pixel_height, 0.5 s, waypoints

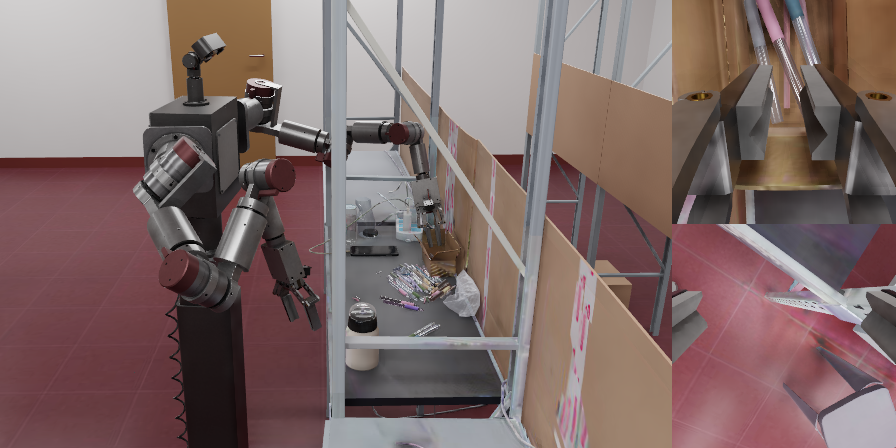R -66 719 1319, 30 95 -5, 55 -21 -81, 82. L 310 782 1976, 19 94 -30, -98 20 1, 16. Camera 855, 0 34 94, 100 0 0

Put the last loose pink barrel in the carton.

R306326136500500500500 L431232106500500500506
